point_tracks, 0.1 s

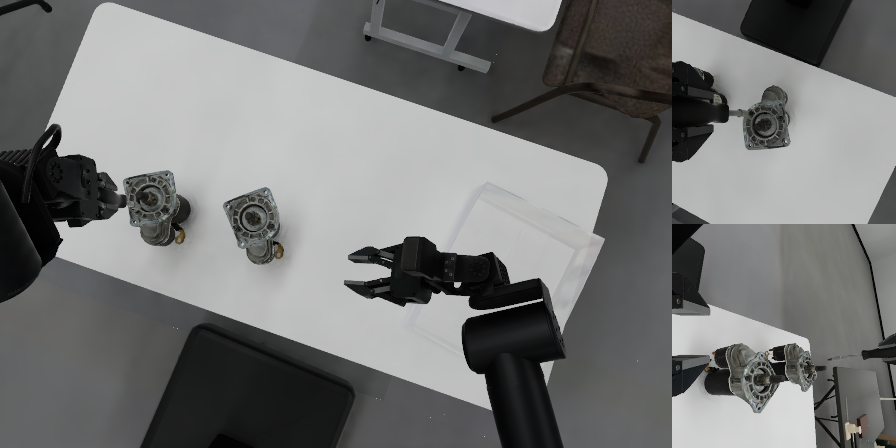R 32 77 867, -86 0 51, 16 -95 27, 35. L -336 -38 784, 5 7 100, -7 -100 7, 23. Camera 1156, 0 -10 -99
0: (426.8, 275.4, 0.806)
1: (353.6, 288.4, 0.860)
2: (358.7, 255.3, 0.874)
10: (58.5, 186.8, 0.665)
11: (104.4, 183.5, 0.786)
12: (105.6, 212.8, 0.783)

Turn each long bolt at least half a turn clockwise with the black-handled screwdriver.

0: (426.6, 275.4, 0.806)
1: (353.5, 288.5, 0.860)
2: (358.6, 255.2, 0.875)
10: (51.4, 189.4, 0.661)
11: (96.7, 191.6, 0.782)
12: (102.9, 203.6, 0.781)
